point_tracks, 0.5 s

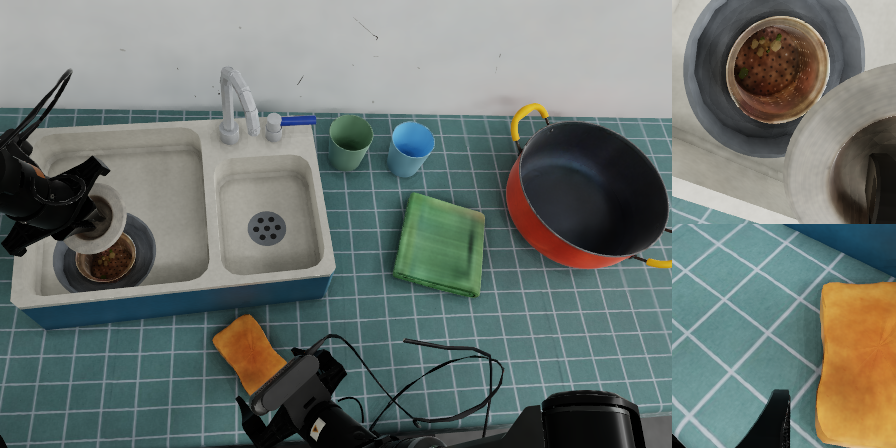R -88 216 768, -60 -22 77, 72 -57 39, 94. L -318 -8 714, 12 18 98, 71 -70 4, 10. Camera 866, 13 -44 -89
0: (322.5, 423.1, 0.676)
1: (240.1, 408.8, 0.746)
2: (302.9, 352.7, 0.790)
10: (27.6, 195.9, 0.597)
11: (98.1, 209.1, 0.714)
12: (80.9, 225.7, 0.713)

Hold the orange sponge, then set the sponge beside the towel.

0: (324.1, 423.0, 0.680)
1: (242.6, 407.8, 0.751)
2: (305.5, 352.0, 0.794)
10: (27.7, 196.0, 0.597)
11: (95.2, 212.0, 0.714)
12: (83.9, 222.9, 0.713)
